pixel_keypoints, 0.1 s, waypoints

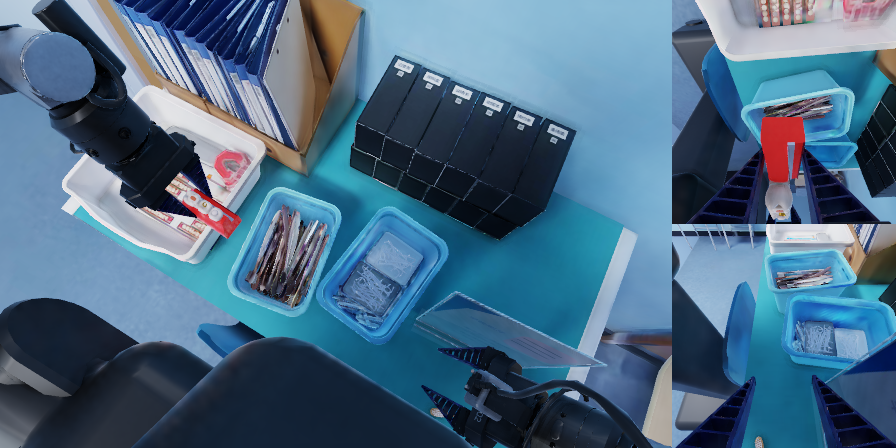R 150 219 611, -69 -17 70, 47 -84 26, 58. L -221 -33 656, 32 48 82, 55 -80 25, 38. Camera 867, 0 -32 -95

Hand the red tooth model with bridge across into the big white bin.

R682784517594762519613694517 L304400531359459519351473534
